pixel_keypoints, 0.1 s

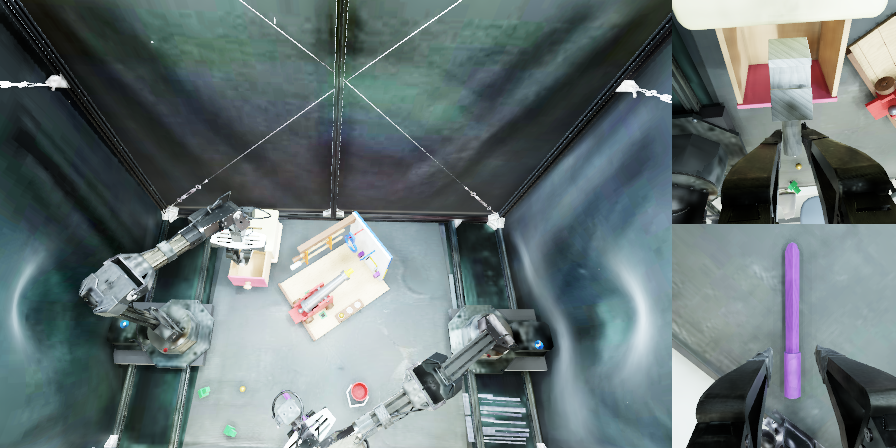R -94 546 1054, -28 10 95, 75 -59 29, 33. L -280 115 1138, -4 65 76, 100 8 -1, 13. Camera 1248, 2 -44 -90

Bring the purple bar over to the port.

R473818502455802500473779503 L401520500411558500404557500
